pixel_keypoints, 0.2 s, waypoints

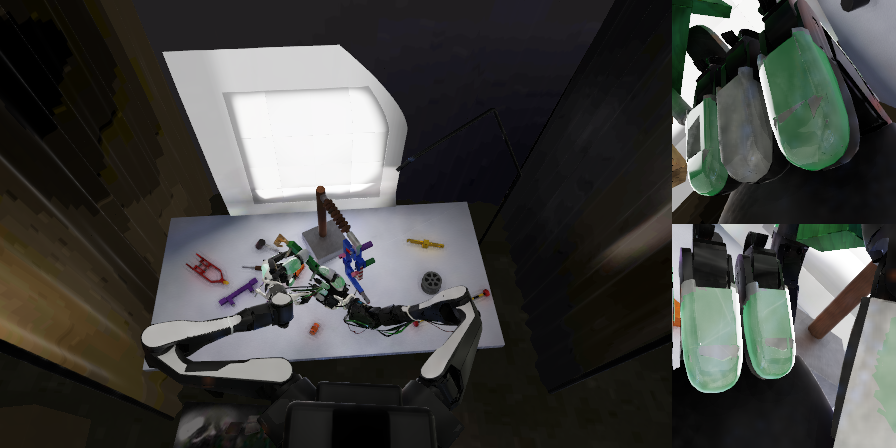R -60 143 1237, -14 -98 -15, 69 1 -72, 27, tips 45 103 74, 49 50 78, 24 79 11, 36 79 -5, 51 78 -21. L -113 91 1178, 48 -78 40, -63 2 78, 47, tips 19 -112 69, 21 -38 73, 16 -78 7, 32 -76 -5, 50 -74 -17. Camera 1306, 0 -56 -83

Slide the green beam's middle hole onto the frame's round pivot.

R487619498479565491484566503t500500500i500500500 L437599492452548496465549490t500500500
